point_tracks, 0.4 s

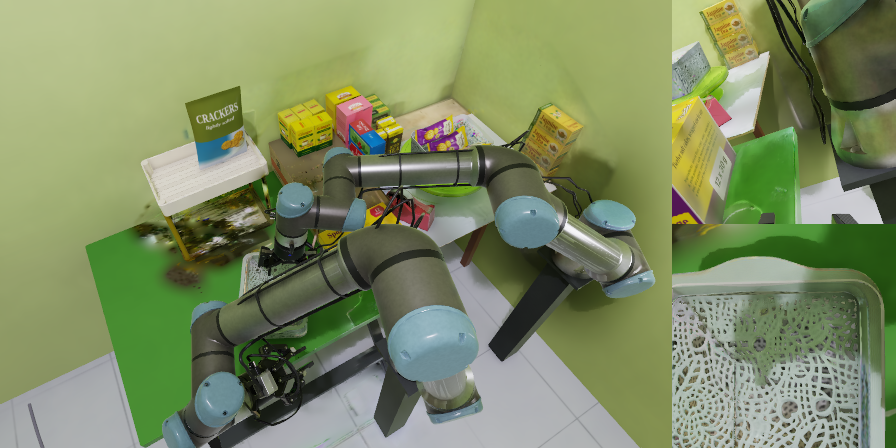R -130 131 1153, -14 60 79, 99 5 14, 87. L -74 305 987, 67 -23 71, 47 87 -16, 32. Camera 1144, 0 -60 -80
0: (289.5, 247.9, 1.058)
1: (266.6, 272.6, 1.145)
2: (307.1, 273.8, 1.160)
10: (262.0, 383.7, 0.902)
11: (308.8, 368.5, 0.982)
12: (298.3, 347.4, 0.991)

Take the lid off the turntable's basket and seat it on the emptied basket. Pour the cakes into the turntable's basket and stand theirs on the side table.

0: (289.4, 247.4, 1.058)
1: (266.4, 272.1, 1.144)
2: (307.1, 273.4, 1.159)
10: (262.0, 383.6, 0.902)
11: (308.9, 368.5, 0.982)
12: (298.4, 347.4, 0.991)
